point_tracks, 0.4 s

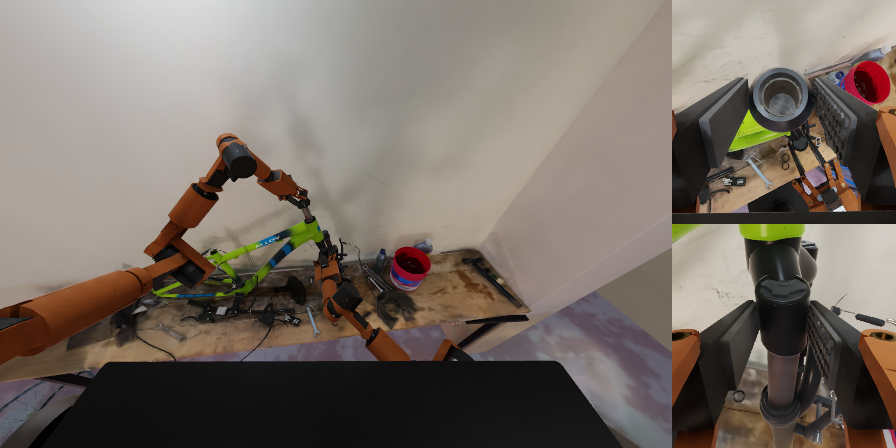R -48 128 814, -12 -34 93, 95 -32 0, 32. L -130 -82 713, 33 29 90, 94 -1 -34, 44. Base. Camera 1054, 1 -75 -66
0: (326.8, 269.3, 0.703)
1: (319.2, 255.5, 0.814)
2: (330.5, 251.6, 0.814)
10: (283.3, 187.7, 0.605)
11: (309.3, 201.8, 0.702)
12: (294.5, 202.7, 0.724)
base: (0.000, 0.000, 0.000)

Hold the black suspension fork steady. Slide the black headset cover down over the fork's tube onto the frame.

0: (326.8, 269.2, 0.703)
1: (320.1, 255.1, 0.815)
2: (329.6, 251.9, 0.814)
10: (284.3, 189.9, 0.611)
11: (308.7, 203.6, 0.710)
12: (296.5, 204.3, 0.728)
